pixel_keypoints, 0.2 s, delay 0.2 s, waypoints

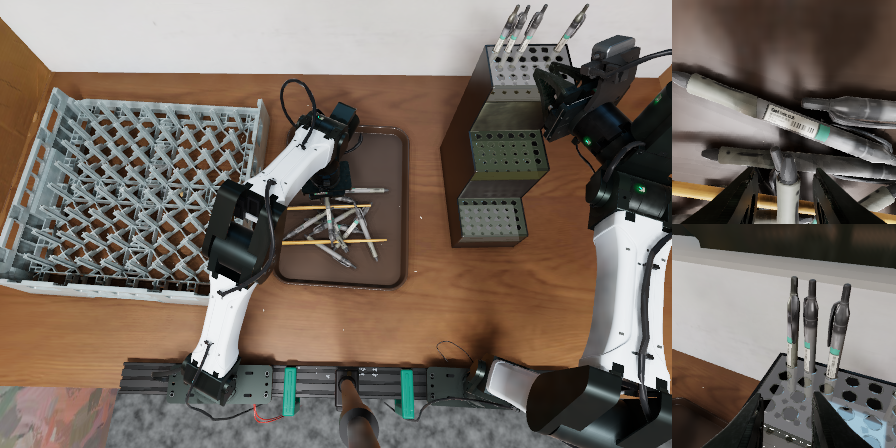R 307 -217 606, -40 -79 46, 91 -38 14, 22. L -21 -64 937, 0 37 93, 99 -10 4, 26. Camera 906, -1 -34 -94

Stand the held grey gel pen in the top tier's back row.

R767362499696286499722269500 L488419500495457500487458501
